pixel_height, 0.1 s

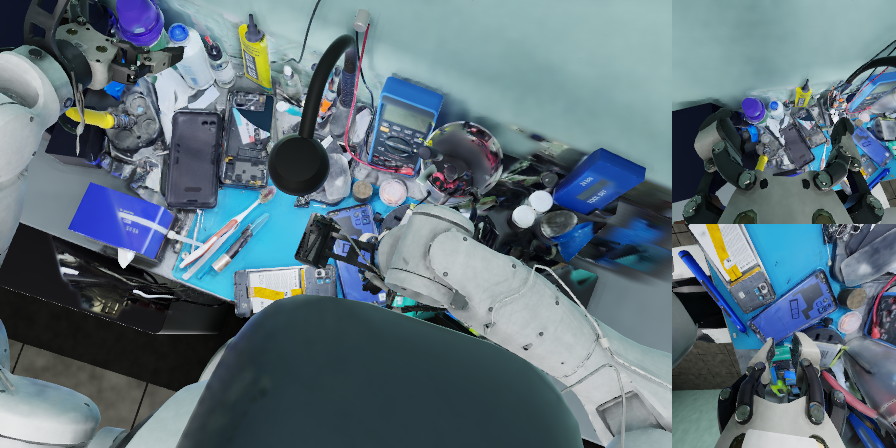R 49 912 108, -25 96 9, 35 0 94, 23. L -242 687 370, 41 56 72, 86 1 -50, 120. Camera 1004, 0 98 18, 100 0 0

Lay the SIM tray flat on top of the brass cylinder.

R356250051496483483497
